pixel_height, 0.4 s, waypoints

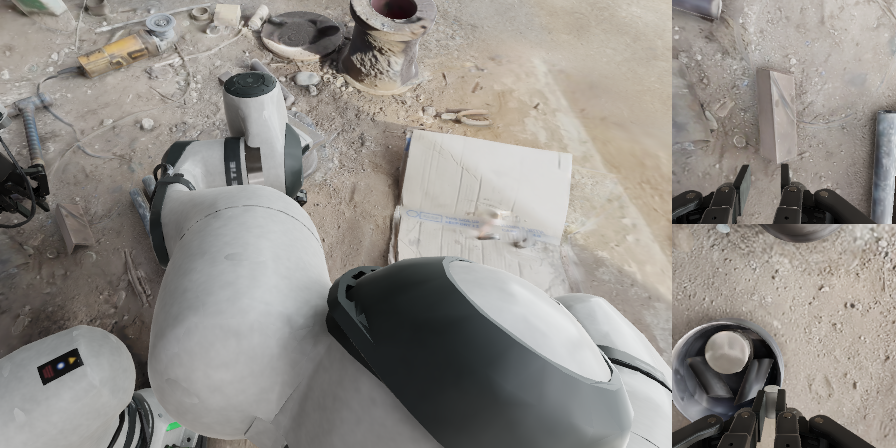R -100 675 394, 0 100 1, 100 0 9, 13. L -566 624 374, 0 100 0, 85 0 52, 29. Camera 759, 3 87 49, 100 -4 0

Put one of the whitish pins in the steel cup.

R266220083500500499487 L035209135500500500499
